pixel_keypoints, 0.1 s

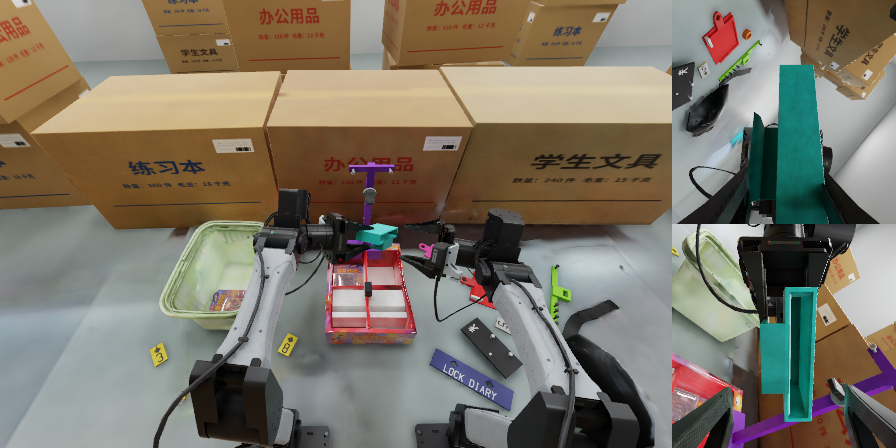R 159 42 624, -94 -17 29, 10 -97 -24, 71. L 68 31 633, 94 2 34, 9 -97 -20, 40. Camera 822, -2 -68 -73

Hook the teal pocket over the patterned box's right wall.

R624544510564552515572499518 L479520500532505502529535498
